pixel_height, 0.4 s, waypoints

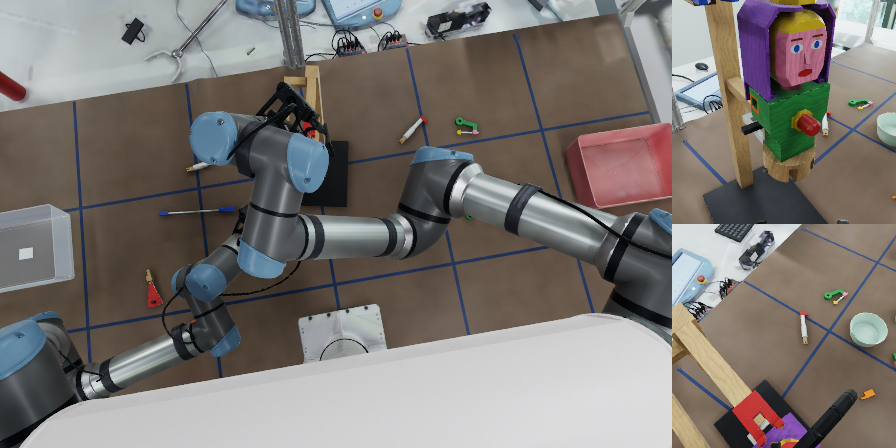R -71 824 334, 35 87 35, 69 1 -73, 17. L -136 1037 233, 49 57 67, 81 0 -59, 48. Camera 1347, -1 98 18, 100 1 0

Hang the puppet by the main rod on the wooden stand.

R306136523500500500483 L286208310500500500499
